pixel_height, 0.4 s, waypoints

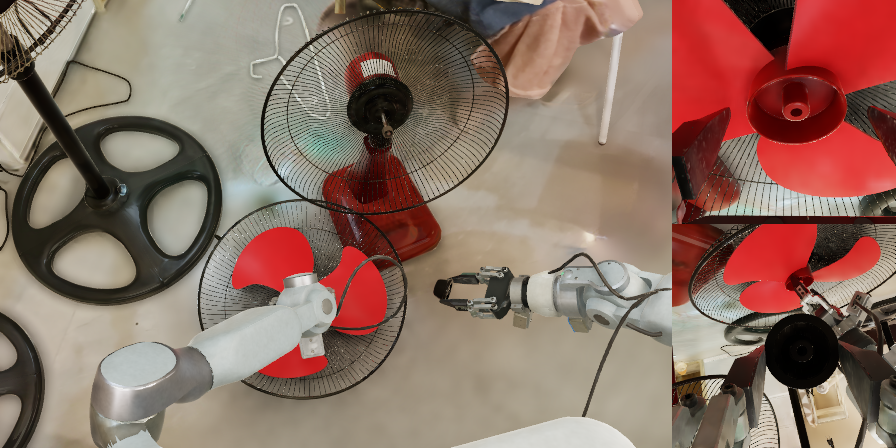R 207 1174 398, -80 56 22, -36 -15 -92, 47. L -71 1359 444, -7 93 37, -98 1 -20, 85. Camera 1433, 0 91 41, 100 0 0

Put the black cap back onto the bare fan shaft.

R415287303509473519453 L296300181503503466501
